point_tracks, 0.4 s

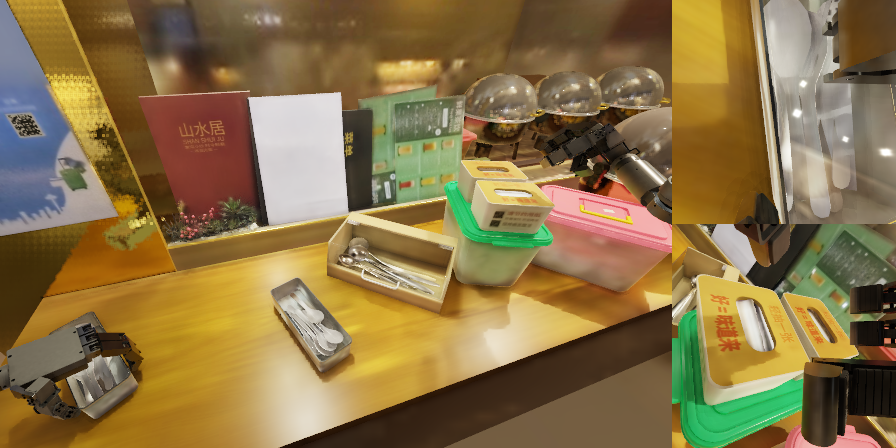R 541 -164 735, -69 23 69, -62 32 -72, 69, tips -59 -53 145, -78 -131 143, -55 -152 142, -6 -90 62. L -528 354 643, 5 91 41, 32 -41 85, 96, tips -58 61 141, -84 174 130, -54 186 130, -11 105 32. Base. Camera 706, 0 -81 -58
0: (614.0, 138.5, 0.652)
1: (551.6, 156.5, 0.767)
2: (548.5, 162.0, 0.703)
3: (-0.059, -0.053, 0.145)
4: (-0.078, -0.131, 0.143)
5: (-0.055, -0.152, 0.142)
6: (-0.006, -0.090, 0.062)
10: (74.0, 344.3, 0.593)
11: (122.1, 362.8, 0.693)
12: (68.0, 409.4, 0.594)
13: (-0.058, 0.061, 0.141)
14: (-0.084, 0.174, 0.130)
15: (-0.054, 0.186, 0.130)
16: (-0.011, 0.105, 0.032)
base: (0.000, 0.000, 0.000)

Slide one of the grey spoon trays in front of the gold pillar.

0: (614.0, 138.4, 0.652)
1: (551.7, 156.3, 0.768)
2: (548.4, 162.0, 0.701)
3: (-0.059, -0.053, 0.144)
6: (-0.006, -0.090, 0.063)
10: (32.7, 346.7, 0.590)
11: (81.2, 368.5, 0.680)
12: (38.8, 406.5, 0.600)
13: (-0.057, 0.061, 0.141)
base: (0.000, 0.000, 0.001)
